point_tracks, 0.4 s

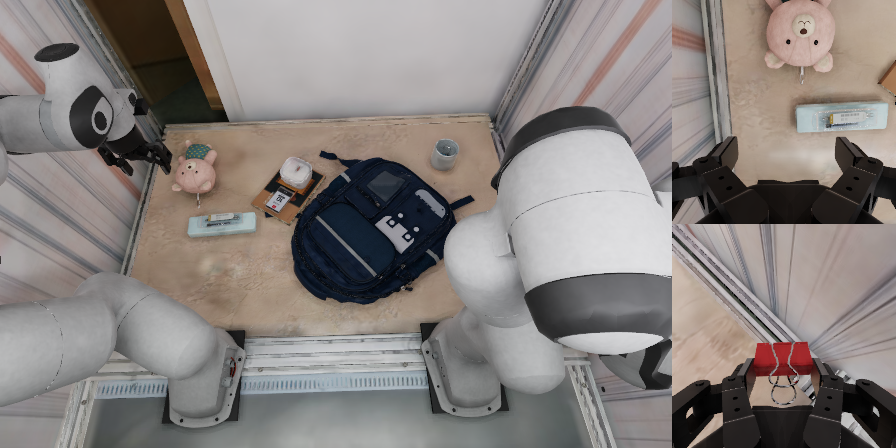R 525 123 824, 32 17 93, 73 58 -36, 49. L -458 -129 902, 2 48 88, 100 -4 -1, 85. Camera 951, -2 -48 -88
0: (587.7, 276.8, 0.712)
1: (556.3, 269.2, 0.836)
2: (585.7, 288.7, 0.812)
10: (122.9, 137.4, 0.797)
11: (170.3, 170.3, 0.902)
12: (127.6, 171.9, 0.902)

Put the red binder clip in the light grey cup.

0: (571.9, 240.9, 0.742)
1: (557.4, 241.9, 0.856)
2: (569.0, 249.7, 0.845)
10: (122.9, 137.4, 0.797)
11: (170.3, 170.3, 0.902)
12: (127.5, 171.9, 0.903)
